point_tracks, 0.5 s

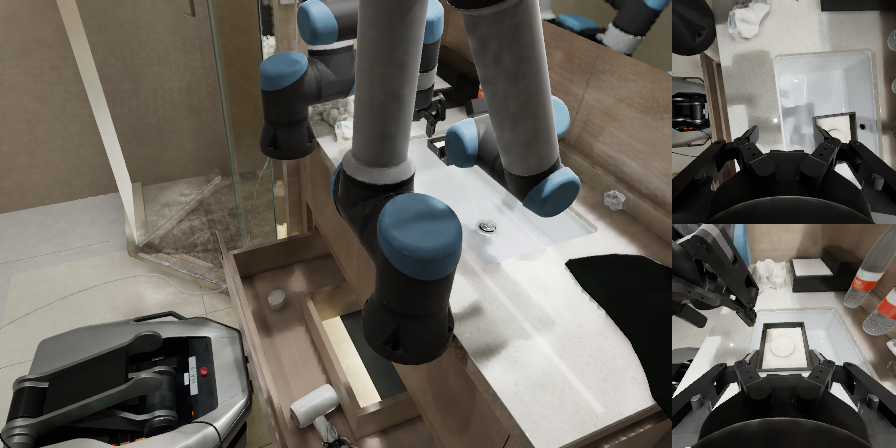R 273 -161 1049, -25 4 97, 94 -21 26, 77. L 163 -191 1050, 5 60 80, 96 -24 12, 85. Camera 1270, 0 -77 -64
0: (489.6, 140.1, 0.933)
1: (439.5, 155.1, 1.037)
2: (477.7, 147.6, 1.062)
10: (414.1, 93.6, 0.953)
11: (431.6, 132.7, 1.056)
12: (387.1, 143.0, 1.043)

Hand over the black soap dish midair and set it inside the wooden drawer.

0: (489.7, 140.0, 0.933)
1: (447.6, 153.4, 1.042)
2: (470.1, 149.0, 1.056)
10: (462.1, 70.6, 0.970)
11: (473.0, 119.6, 1.061)
12: (431.4, 127.0, 1.034)
